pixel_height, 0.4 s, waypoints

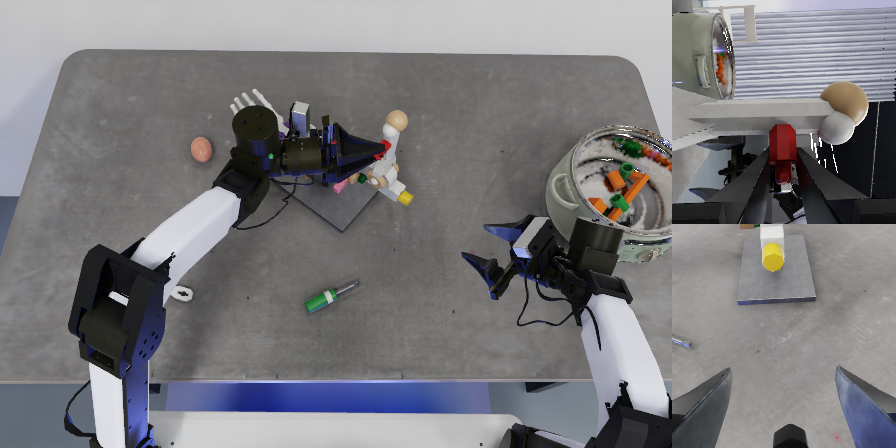R 255 776 336, -67 51 55, 65 4 75, 64. L 75 650 430, 100 1 9, 1 -100 -3, 16. Camera 928, 2 90 43, 100 -2 0

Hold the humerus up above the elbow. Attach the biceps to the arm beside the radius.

R479244154502496499501 L399172268532498539484
